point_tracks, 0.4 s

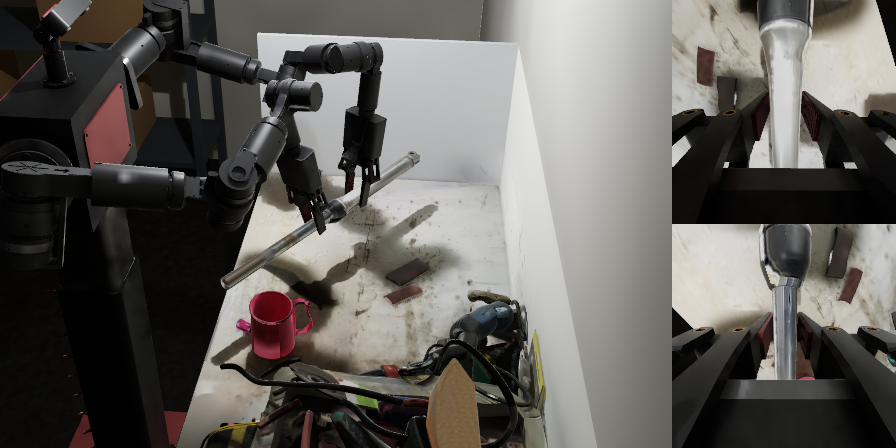R -48 2 1931, 21 74 64, 75 30 -59, 28. L 49 -65 2019, -9 85 52, -75 -40 53, 38. Camera 1269, 0 -82 -57
0: (303.0, 184.7, 1.854)
1: (307.5, 221.5, 1.945)
2: (322.8, 227.8, 1.916)
10: (361.5, 152.5, 1.957)
11: (347.0, 192.4, 2.035)
12: (365.3, 201.7, 2.004)

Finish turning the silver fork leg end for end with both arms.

0: (302.4, 192.1, 1.874)
1: (311.6, 230.3, 1.956)
2: (317.5, 233.2, 1.944)
10: (363.4, 162.3, 1.971)
11: (354.5, 204.2, 2.039)
12: (360.4, 207.7, 2.028)
